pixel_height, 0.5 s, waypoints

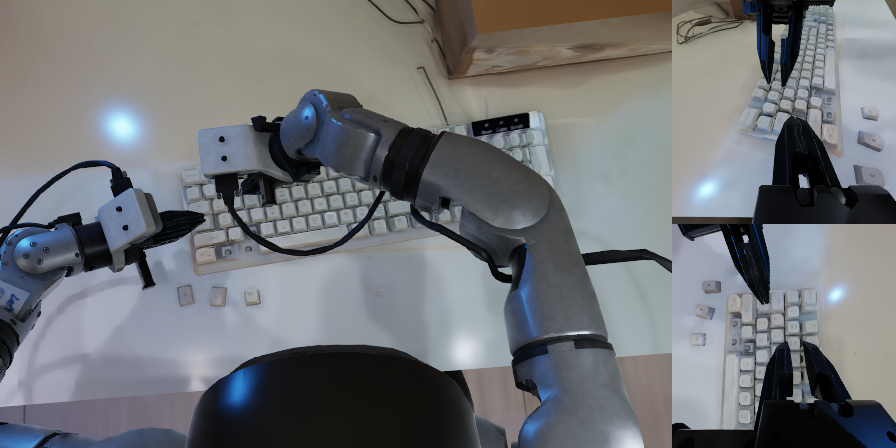R -107 658 175, -57 82 -10, -16 1 99, 15. L -163 660 129, 80 50 34, 38 2 -92, 0. Camera 689, 0 98 19, 100 0 0

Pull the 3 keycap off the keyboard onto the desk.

R247184025500501499485 L195226021496499502500
